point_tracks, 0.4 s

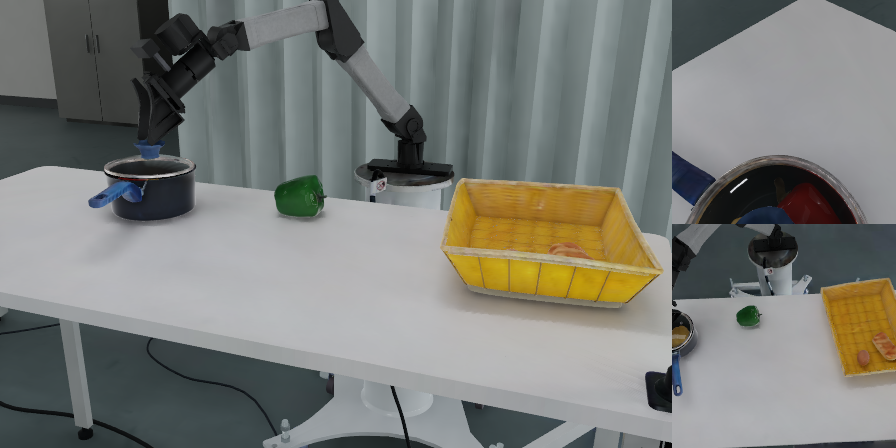R -365 -168 1347, -68 70 -22, -49 -20 85, 74. Camera 441, 0 -94 -34
0: (193.3, 97.3, 1.374)
1: (155.1, 140.2, 1.307)
2: (142.7, 135.6, 1.387)

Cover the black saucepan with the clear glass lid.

0: (211.0, 81.8, 1.374)
1: (173.1, 126.4, 1.316)
2: (159.5, 118.0, 1.393)
